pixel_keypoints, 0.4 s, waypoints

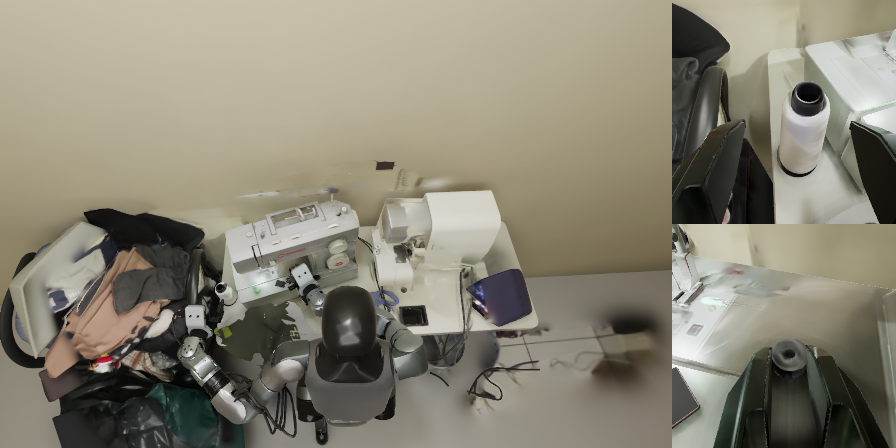R -136 148 1154, -53 -52 67, 83 -48 28, 18. L -374 234 1058, 5 -66 75, 100 5 -3, 60. Camera 1182, 2 -49 -87

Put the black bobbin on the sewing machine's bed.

R476603500452573498465562501 L363670500392617500362615500
